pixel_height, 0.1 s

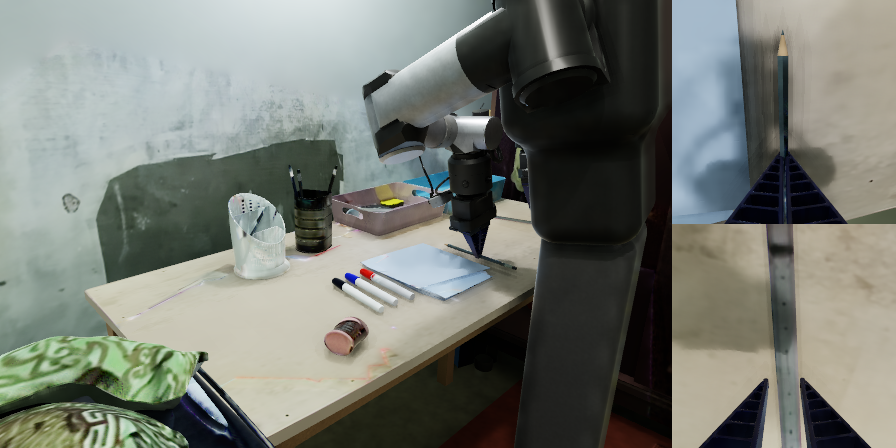R 538 382 1295, 17 98 -12, -59 0 -81, 30. L 313 416 1027, 14 98 10, 78 -18 60, 4. Camera 435, 0 32 95, 100 1 0

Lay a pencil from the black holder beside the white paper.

R534207047500498500512 L477253021500500501515
